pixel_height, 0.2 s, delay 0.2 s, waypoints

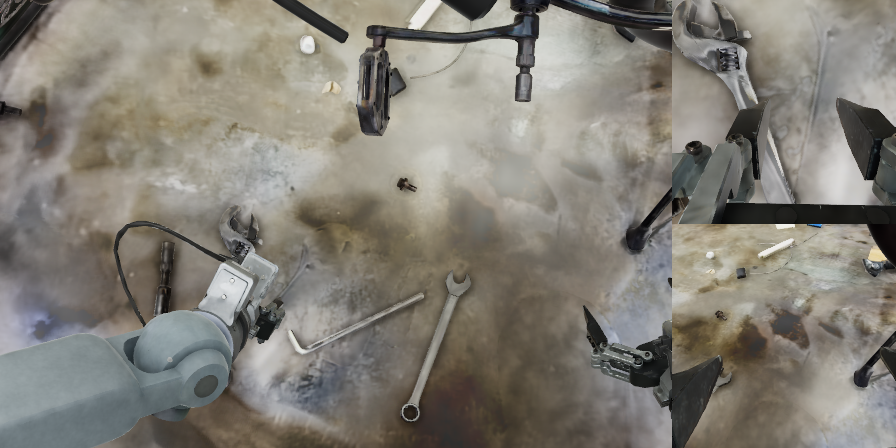R 324 1090 161, -24 57 78, 95 0 30, 101. L -95 1271 188, 20 91 37, 87 0 -49, 43. Camera 1332, 0 98 21, 100 0 0

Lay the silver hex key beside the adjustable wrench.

L309307071501536499501
